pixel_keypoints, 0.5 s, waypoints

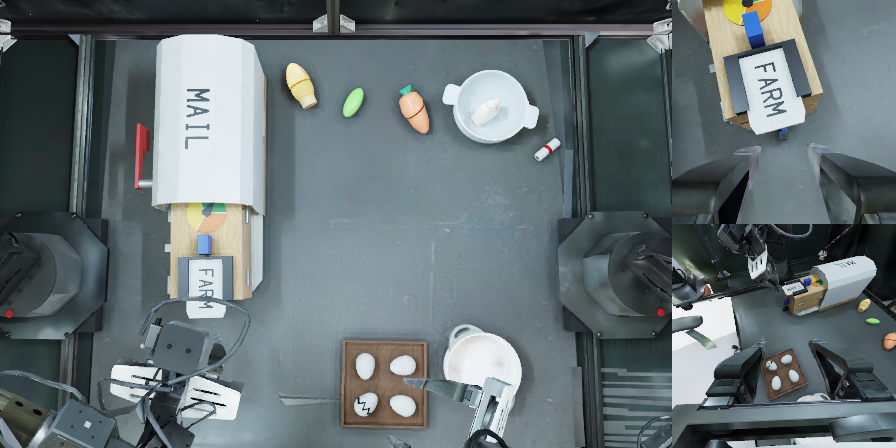R 81 221 587, -82 -23 52, 34 -93 12, 61. L -187 158 680, 6 -45 89, 97 24 6, 35. Camera 851, 1 -11 -99

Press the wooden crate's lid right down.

L332556447380576471342544478
